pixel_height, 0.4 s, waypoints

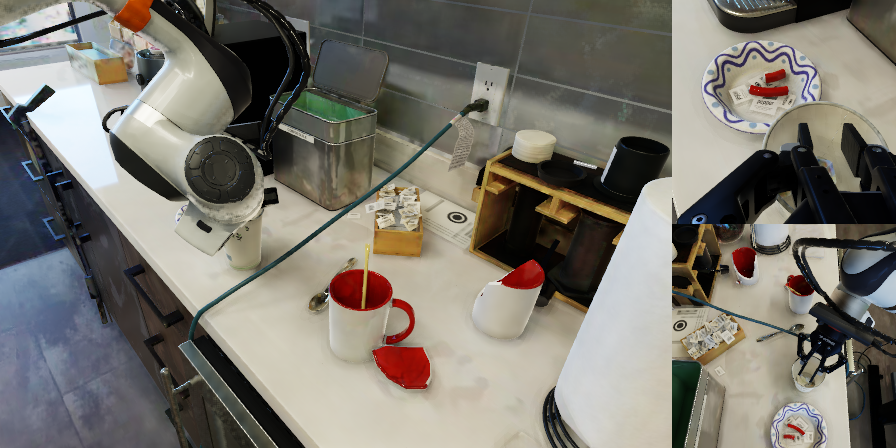R -166 419 685, -15 60 78, 97 -5 22, 29. Camera 533, 1 55 83, 100 -1 0

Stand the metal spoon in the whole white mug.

R237199137500500500499
